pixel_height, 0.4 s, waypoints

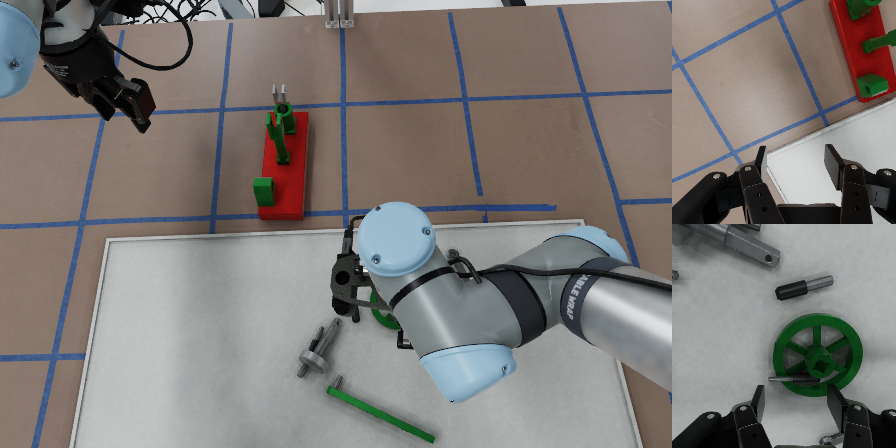R 94 743 179, 17 99 0, 10 -2 99, 61. L -318 554 416, 0 100 0, 92 0 -40, 57. Camera 792, -3 91 41, 100 4 0

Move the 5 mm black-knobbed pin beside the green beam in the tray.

R414316028500500500499 L126118237500500500499
